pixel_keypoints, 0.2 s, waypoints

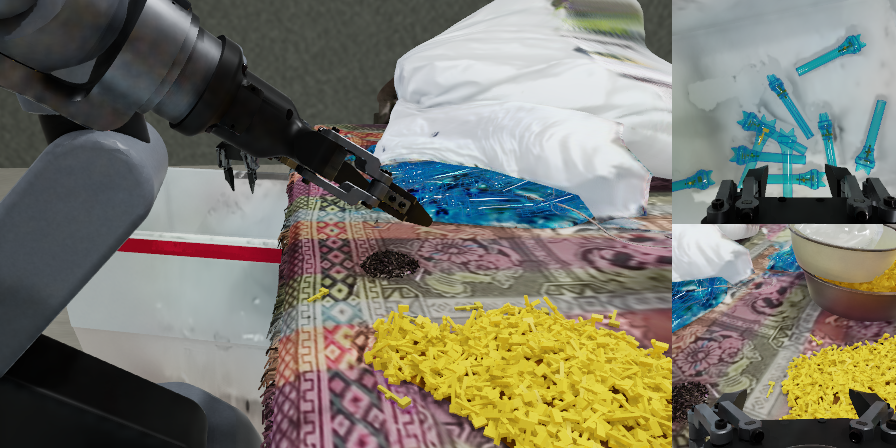R 50 -17 446, 75 40 53, 43 32 -85, 90. L -224 -86 1282, 6 86 52, 94 13 -32, 51. Camera 301, 0 -93 -37

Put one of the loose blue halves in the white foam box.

done
